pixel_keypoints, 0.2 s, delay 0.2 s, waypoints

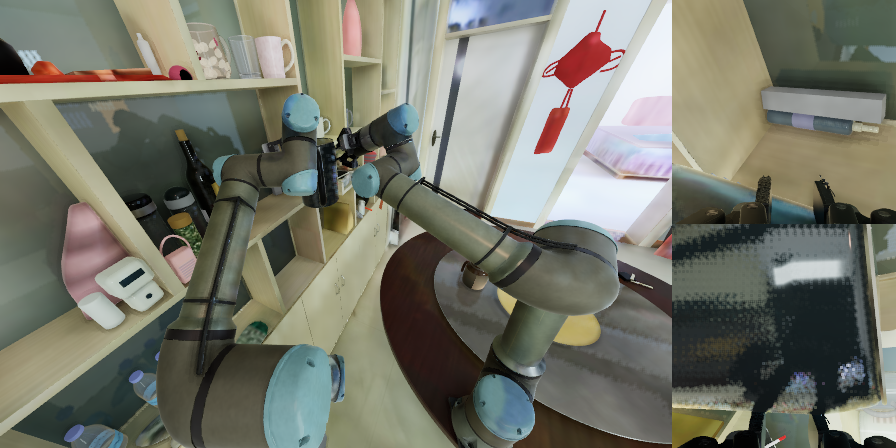R 4 -259 777, -56 0 83, -22 -96 -16, 31. L -151 -208 717, -27 4 96, -33 -94 -5, 30. Camera 915, -8 -83 -54

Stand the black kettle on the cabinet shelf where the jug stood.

R510381505490404498487388500 L449389498445397497451421499
